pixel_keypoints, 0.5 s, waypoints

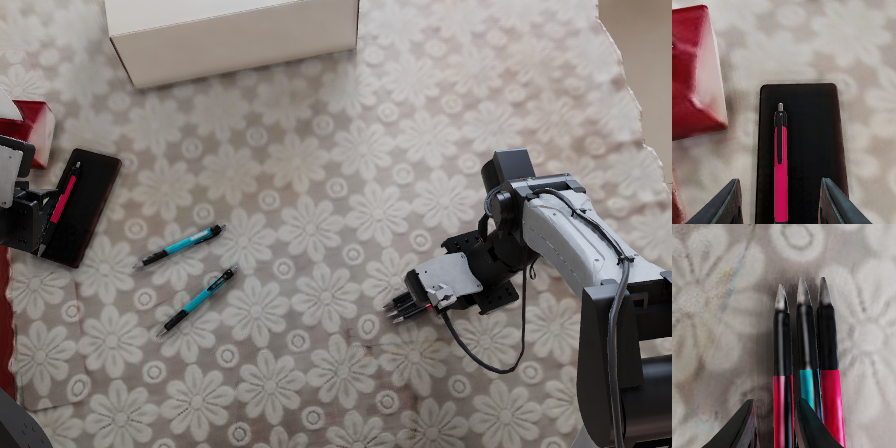R 142 99 939, -45 50 74, -44 -84 31, 20. L -390 -41 920, 20 -40 90, 96 26 -10, 39. Camera 951, 0 -32 -95

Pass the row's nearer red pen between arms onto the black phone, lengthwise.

R668548515622634511605591514 L146509500225462500179444500
